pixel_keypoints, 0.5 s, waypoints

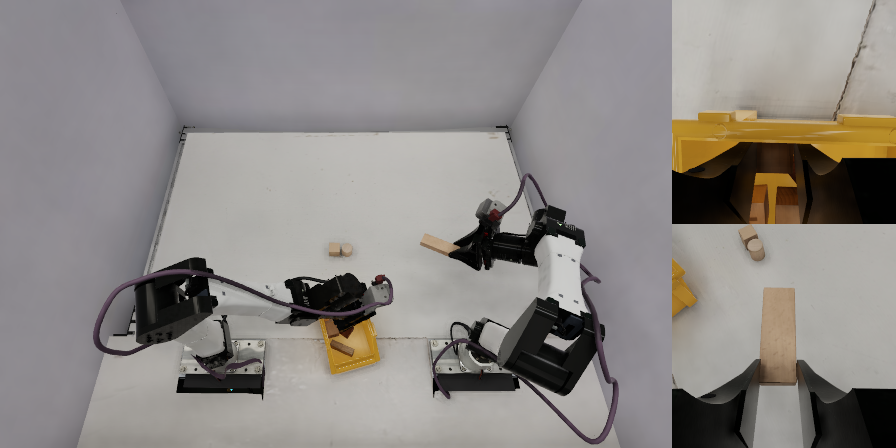R 288 62 880, -81 -16 56, 49 -71 50, 30. L 52 226 931, 65 20 74, 29 83 -48, 30. Camera 963, 0 -50 -87

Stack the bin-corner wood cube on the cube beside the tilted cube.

R674555500619544509621534491 L482607421520623429518611415
